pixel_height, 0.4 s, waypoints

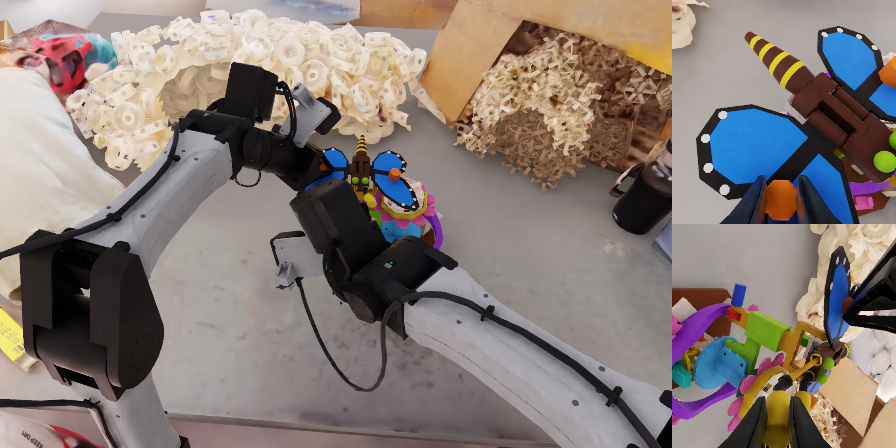R 16 509 401, -4 58 81, -26 -79 55, 12. L -21 519 535, 61 66 45, 65 -9 -76, 17. Camera 752, 0 78 62, 100 0 0

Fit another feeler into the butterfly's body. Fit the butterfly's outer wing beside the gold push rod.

R345225243500502500488 L323166232500500500497
